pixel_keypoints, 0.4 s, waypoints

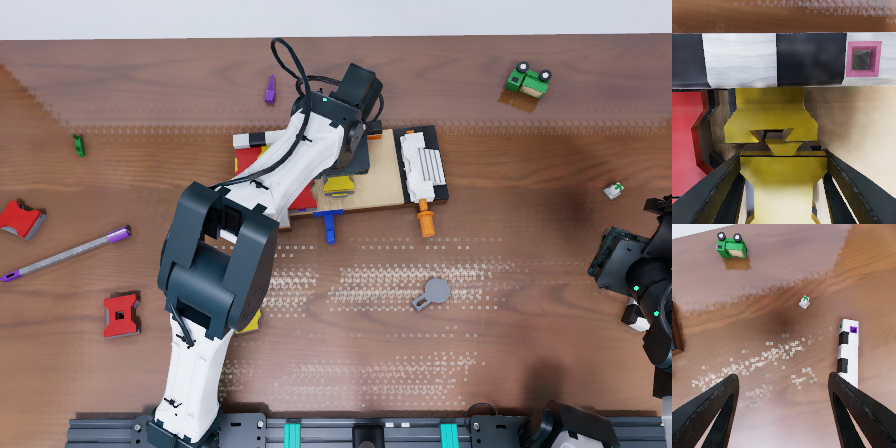R 382 27 610, 26 -38 89, 94 31 -15, 62. L 2 -106 838, 2 8 100, 99 -10 -1, 53. Camera 794, -2 -35 -93

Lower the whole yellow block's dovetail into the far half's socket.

R826601500762517500824545501 L499380483524401485477408486
